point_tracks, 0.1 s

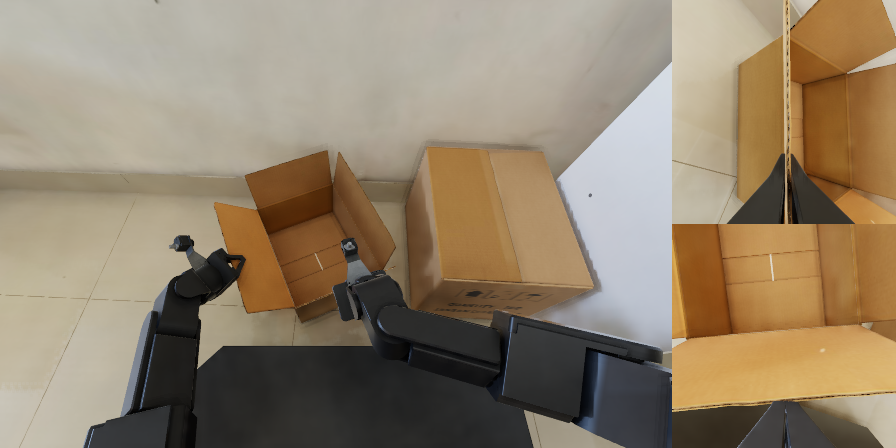R 39 144 625, -13 17 98, 95 -27 17, 0. L -218 82 678, 35 -28 89, 67 -60 -45, 3. Base. Camera 863, 0 -50 -87
0: (368.3, 296.3, 0.508)
1: (350.3, 294.1, 0.624)
2: (359.3, 291.1, 0.627)
10: (199.9, 284.6, 0.570)
11: (242.7, 257.5, 0.673)
12: (237.5, 262.9, 0.683)
base: (0.000, 0.000, 0.000)

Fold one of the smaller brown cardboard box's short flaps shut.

0: (353.1, 265.5, 0.532)
1: (337.4, 267.8, 0.648)
2: (346.0, 264.9, 0.652)
10: (200.0, 284.6, 0.570)
11: (242.4, 257.8, 0.673)
12: (237.8, 262.6, 0.682)
